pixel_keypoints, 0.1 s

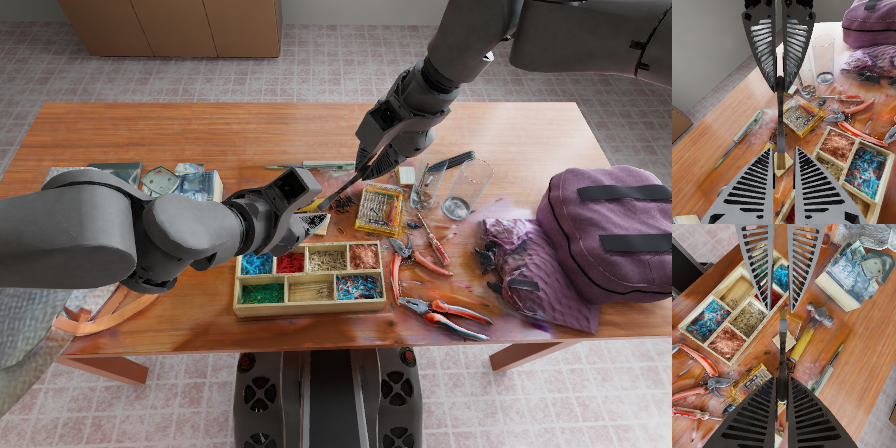R 54 -100 673, -33 37 87, -60 -79 12, 12. L -38 -27 653, 37 -13 92, 59 80 -12, 27. Camera 742, 3 -52 -85

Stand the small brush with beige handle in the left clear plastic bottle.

R559364500532426501526415499 L439499438482514450466478456
